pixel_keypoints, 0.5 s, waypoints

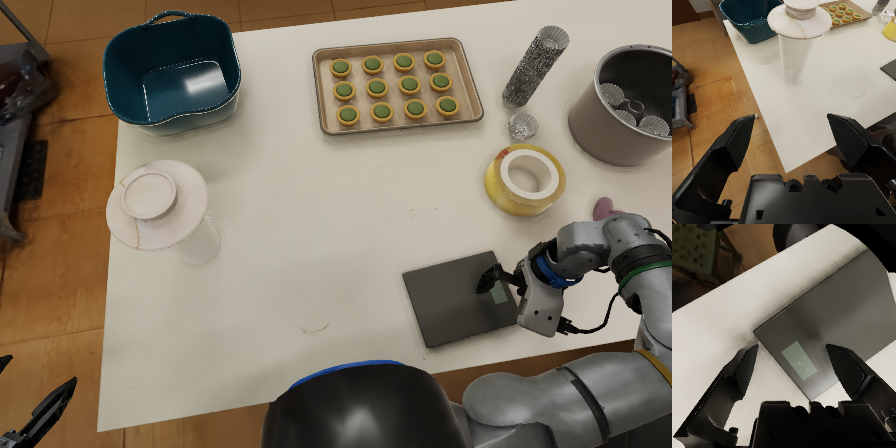R 278 125 632, -24 56 79, -93 -38 -1, 80. L -338 169 427, 23 -50 83, 96 24 -12, 82. Camera 652, 0 -38 -92

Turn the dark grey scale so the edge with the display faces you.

R692579488673651485615608488 L108880500
